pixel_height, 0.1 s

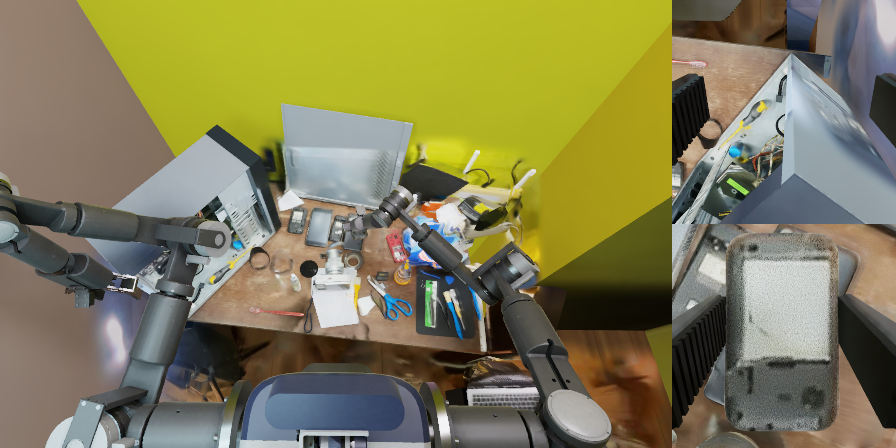R 68 1147 574, -14 91 40, 96 3 27, 53. L -476 807 230, 2 100 -1, -100 2 -1, 75. Camera 1213, 0 89 45, 100 0 0

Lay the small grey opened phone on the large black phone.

R340224059498509503493 L121296406500500500500
